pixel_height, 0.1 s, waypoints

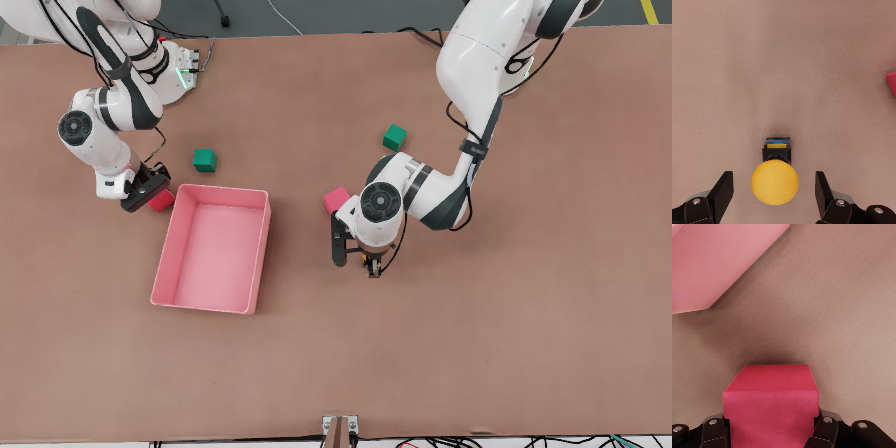R -523 1019 450, 1 100 1, -74 2 -68, 57. L 67 980 262, 0 100 0, -3 0 100, 70. Camera 1054, -2 94 33, 100 2 0

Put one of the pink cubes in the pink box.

R145184109499499501460 L374248137500500501501
